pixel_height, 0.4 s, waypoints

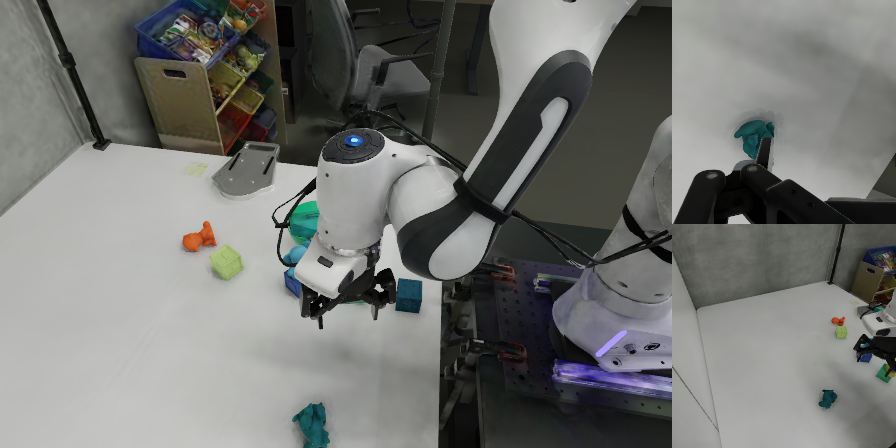R 18 607 396, 0 100 -1, 98 0 18, 88. Camera 813, 0 70 72, 100 0 0

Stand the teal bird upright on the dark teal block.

R320408112545466496500
